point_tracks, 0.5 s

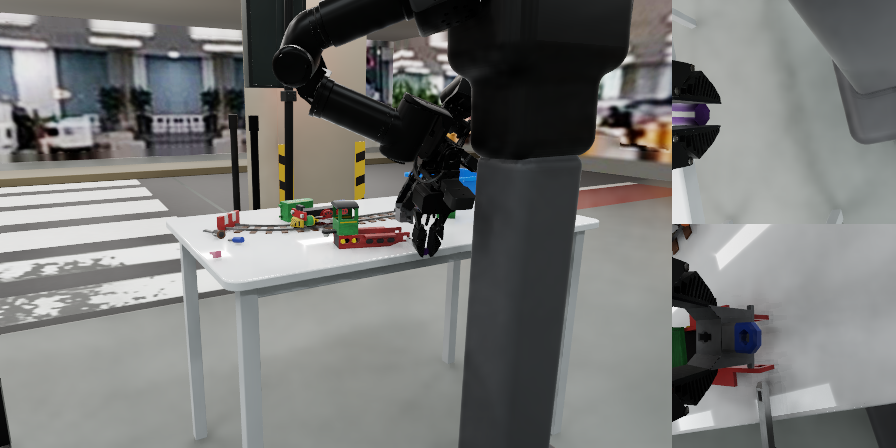R 178 -47 1279, -48 87 9, 15 18 -97, 48. L 206 60 1133, -6 88 47, -97 6 -23, 18. Camera 344, 0 -97 -23
0: (428.5, 164.7, 1.269)
1: (401.6, 203.9, 1.312)
2: (409.0, 207.7, 1.246)
10: (434.0, 202.8, 1.077)
11: (418.5, 250.8, 1.129)
12: (433.8, 249.7, 1.137)

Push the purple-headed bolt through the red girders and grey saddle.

0: (427.8, 167.6, 1.261)
1: (403.1, 208.1, 1.282)
2: (406.2, 209.8, 1.260)
10: (434.0, 202.8, 1.077)
11: (422.1, 250.6, 1.131)
12: (430.3, 250.0, 1.135)
